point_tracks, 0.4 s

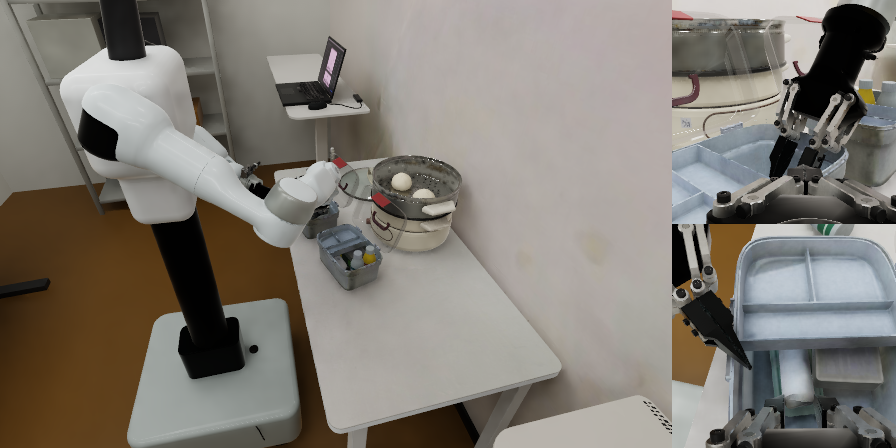R -86 -23 1320, -17 36 92, 91 -30 29, 25. L -131 -56 1294, 89 39 -22, -42 55 -73, 0. Camera 822, 0 -80 -59
0: (316.2, 204.2, 1.210)
1: (306.2, 219.6, 1.313)
2: (317.9, 215.9, 1.326)
10: (269.7, 195.4, 1.320)
11: (297.4, 209.7, 1.287)
12: (300.2, 206.8, 1.301)

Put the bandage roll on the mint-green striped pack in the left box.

0: (313.5, 202.5, 1.229)
1: (305.5, 218.8, 1.332)
2: (314.1, 216.4, 1.342)
10: (269.7, 195.7, 1.321)
11: (297.4, 210.2, 1.289)
12: (300.1, 207.3, 1.304)
